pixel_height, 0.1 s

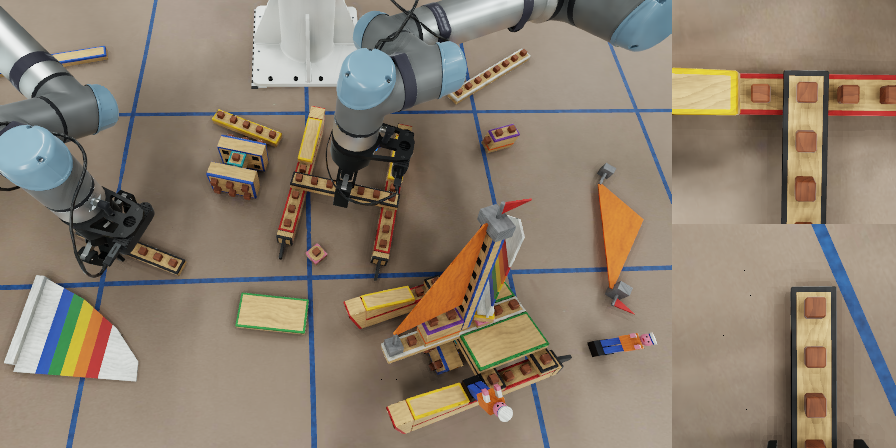R -366 790 303, 0 100 0, -35 0 -94, 54. L 55 754 425, -3 100 1, -21 1 -98, 84. Camera 816, 4 91 41, 100 -5 0

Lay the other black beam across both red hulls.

R130247015500500500499 L357160094500488500501
